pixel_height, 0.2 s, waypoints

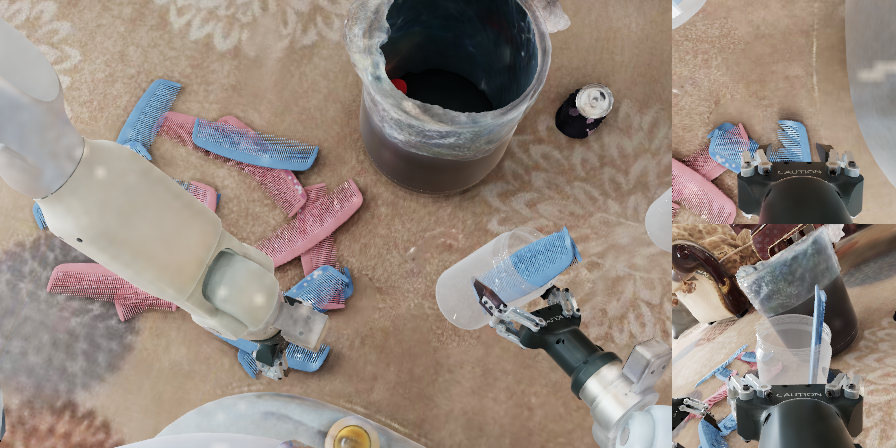R 211 1062 255, -53 37 77, 81 50 31, 86. L -53 1173 173, 19 98 -8, -39 0 -92, 65. Camera 1215, 0 96 29, 100 0 0

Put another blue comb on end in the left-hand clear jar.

R498273153500500500459 L297349038500500500501
